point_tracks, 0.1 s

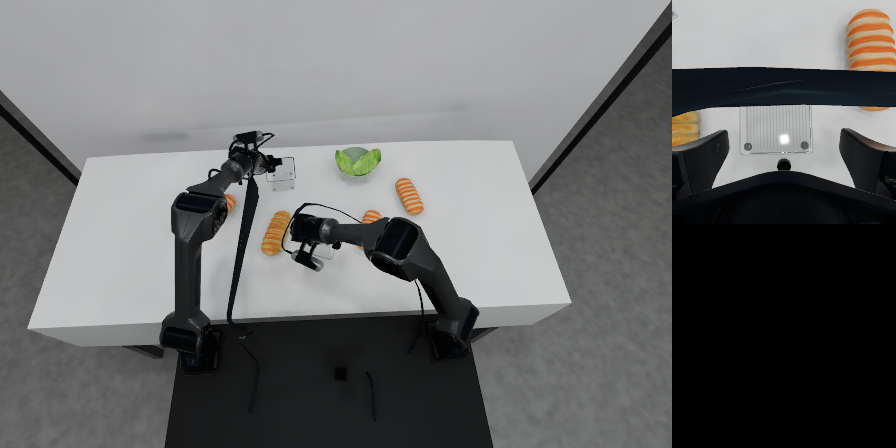R -45 32 1076, 13 9 99, 95 28 -15, 100. L -237 -187 1202, 1 -6 100, -99 15 2, 39. Camera 1071, 1 -48 -87
0: (312.7, 232.0, 0.957)
1: (301.4, 229.0, 1.085)
2: (339.9, 240.8, 1.067)
10: (255.0, 163.1, 1.083)
11: (254.7, 168.3, 1.203)
12: (272.4, 165.5, 1.202)

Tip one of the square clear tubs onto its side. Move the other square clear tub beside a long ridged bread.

0: (311.8, 231.2, 0.958)
1: (300.4, 228.3, 1.085)
2: (339.1, 239.6, 1.068)
10: (256.0, 161.5, 1.080)
11: (256.0, 166.0, 1.201)
12: (273.5, 163.2, 1.199)
